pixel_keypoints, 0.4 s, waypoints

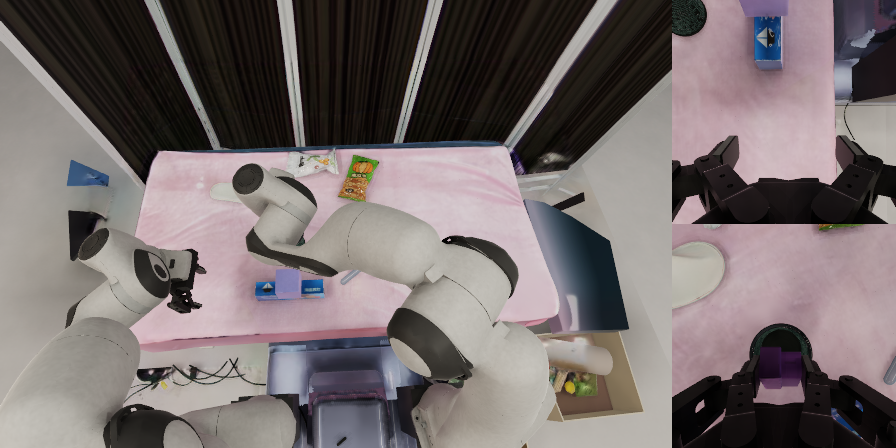R -148 -12 1006, 9 24 97, 92 34 -17, 34. L -364 173 921, 26 42 87, 4 90 -44, 85. Camera 1087, 0 -44 -90

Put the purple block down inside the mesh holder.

R440479518448493514454496519 L335577500363627498368566502
